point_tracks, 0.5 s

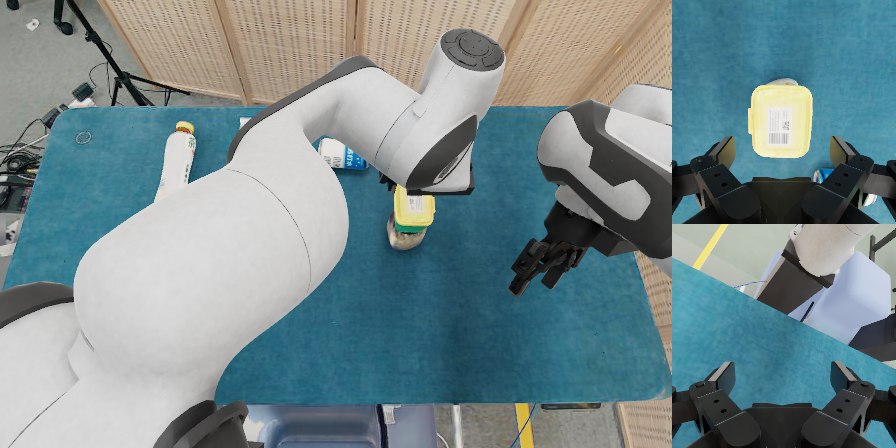R 328 105 676, -25 83 51, -85 6 -52, 85. L 148 -66 730, 1 36 93, -100 1 1, 85. Camera 876, 0 -36 -93
0: (571.3, 227.8, 0.615)
1: (550.7, 282.4, 0.703)
2: (512.6, 291.5, 0.649)
10: (432.0, 152.4, 0.618)
11: (389.1, 187.6, 0.731)
12: (447.5, 187.3, 0.729)

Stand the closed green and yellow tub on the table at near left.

0: (571.8, 226.4, 0.619)
1: (549.6, 282.1, 0.705)
2: (511.9, 288.9, 0.651)
10: (432.9, 152.3, 0.624)
11: (389.0, 186.4, 0.736)
12: (446.9, 187.8, 0.736)
